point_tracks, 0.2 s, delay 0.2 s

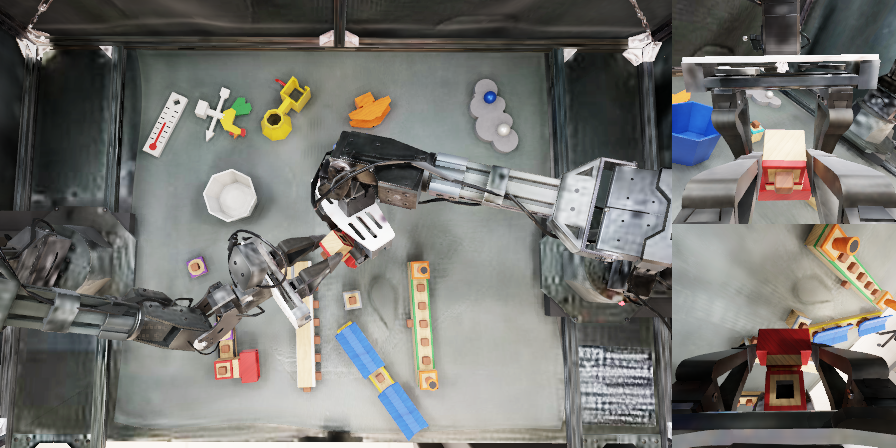R 21 35 732, 5 53 85, 56 69 -46, 52. L -11 38 695, 83 -50 25, 56 69 -45, 30. Camera 864, 1 -10 -100
0: (346.7, 203.9, 0.630)
1: (336.5, 230.7, 0.748)
2: (362.2, 262.1, 0.715)
10: (260.9, 291.1, 0.665)
11: (338.3, 260.6, 0.684)
12: (320.2, 237.1, 0.707)

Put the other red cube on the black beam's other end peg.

0: (341.1, 205.6, 0.611)
1: (329.2, 238.7, 0.723)
2: (350.4, 264.9, 0.697)
10: (259.4, 291.7, 0.677)
11: (332.7, 259.3, 0.705)
12: (319.2, 242.3, 0.721)
